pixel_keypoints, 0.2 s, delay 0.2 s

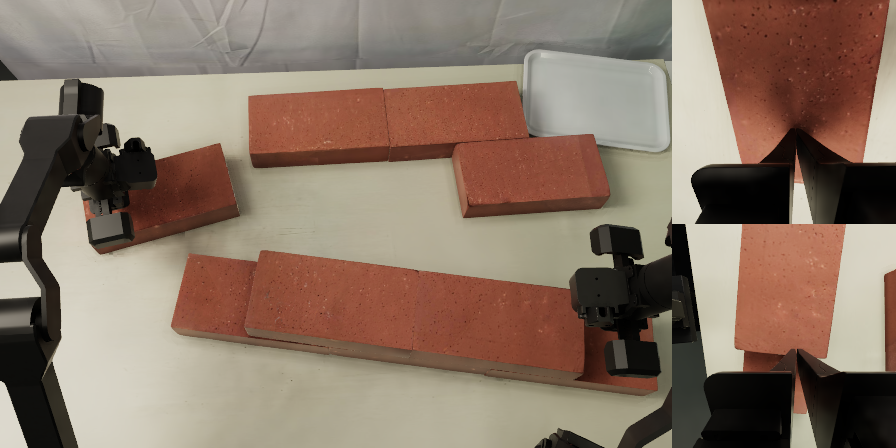R 340 118 854, -24 34 91, 3 -93 36, 2. L -348 -39 1023, -1 28 96, 23 93 -27, 1. Camera 975, 0 -41 -91

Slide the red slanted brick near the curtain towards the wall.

R814598500753645499752617501 L270433500296493495294471498
